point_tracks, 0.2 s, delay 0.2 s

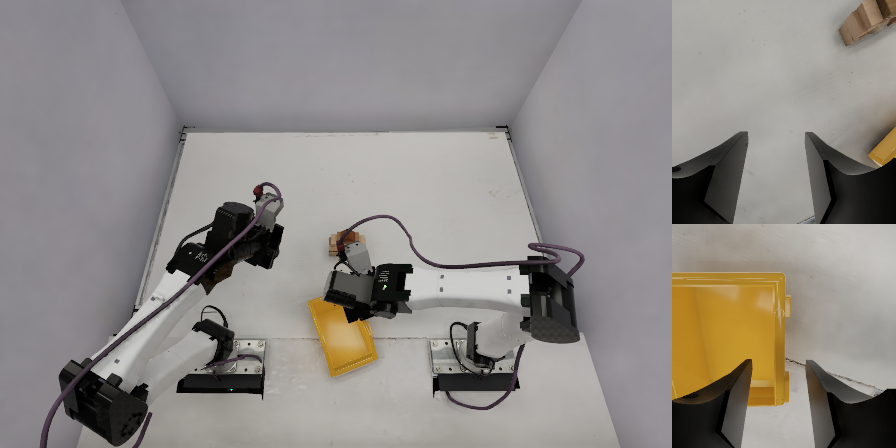R 59 198 870, -15 10 98, 94 -30 17, 45. L -167 55 886, 32 -19 93, 89 40 -23, 50. Camera 963, 0 -50 -87
0: (373.6, 315.4, 0.751)
1: (348.1, 313.1, 0.864)
2: (373.7, 303.6, 0.875)
10: (237.9, 261.2, 0.775)
11: (278.8, 253.1, 0.878)
12: (254.3, 241.2, 0.894)

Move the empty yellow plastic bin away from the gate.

0: (374.2, 316.5, 0.761)
1: (349.6, 314.3, 0.873)
2: (373.0, 305.5, 0.884)
10: (237.9, 261.2, 0.775)
11: (278.9, 253.1, 0.878)
12: (254.2, 241.1, 0.894)
